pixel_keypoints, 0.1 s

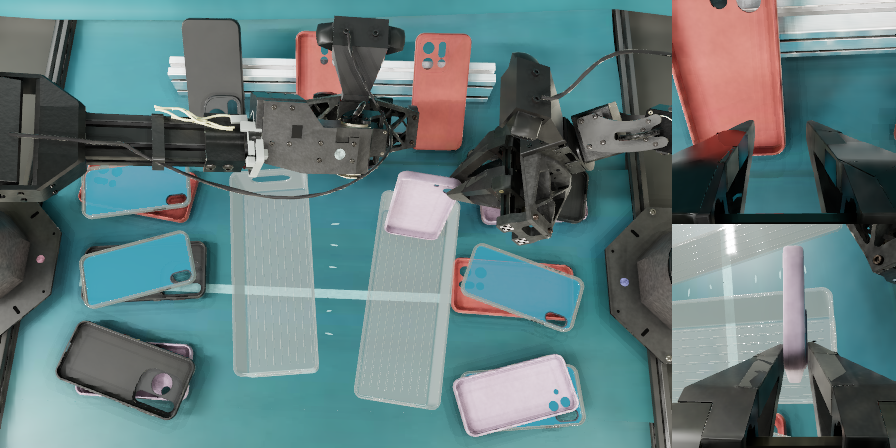R 137 -43 658, -72 21 66, 16 -87 46, 11. L 17 -144 767, 1 -34 94, 100 7 1, 28. Camera 790, -2 -28 -96

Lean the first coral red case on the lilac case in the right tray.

R725399516623457521624435513 L513350477536323479493320481
